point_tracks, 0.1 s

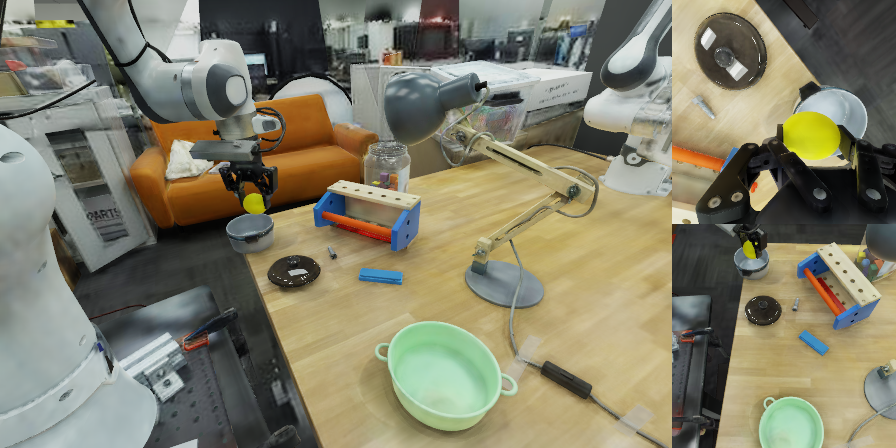R -199 -49 760, 6 85 52, -96 -9 26, 61. Camera 455, -5 -87 -49
0: (245.0, 157.1, 0.698)
1: (270.5, 205.2, 0.749)
2: (241.1, 202.9, 0.771)

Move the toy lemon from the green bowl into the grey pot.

0: (237.5, 160.5, 0.744)
1: (254.2, 205.9, 0.797)
2: (240.6, 204.4, 0.810)
